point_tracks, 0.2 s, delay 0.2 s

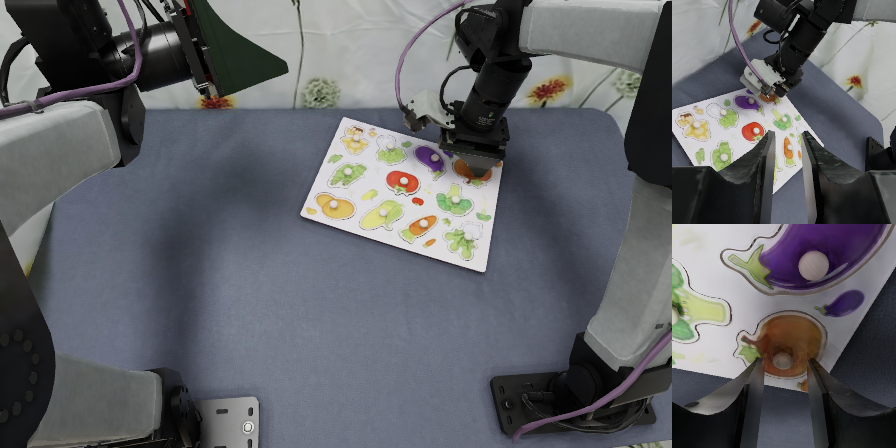R 238 -103 681, -12 54 83, 12 -83 55, 31. L -72 -183 454, 90 -37 24, 39 40 -83, 19. Camera 565, 4 -48 -88
0: (510.3, 108.1, 0.581)
1: (477.5, 174.5, 0.667)
2: (475.2, 152.3, 0.695)
10: (166.6, 93.5, 0.425)
11: (277.1, 63.7, 0.438)
12: (268.1, 61.2, 0.470)

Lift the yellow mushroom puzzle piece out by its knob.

0: (515.5, 92.0, 0.552)
1: (479.0, 161.2, 0.643)
2: (476.4, 137.3, 0.668)
10: (166.6, 93.5, 0.425)
11: (277.2, 63.7, 0.438)
12: (268.1, 61.2, 0.470)
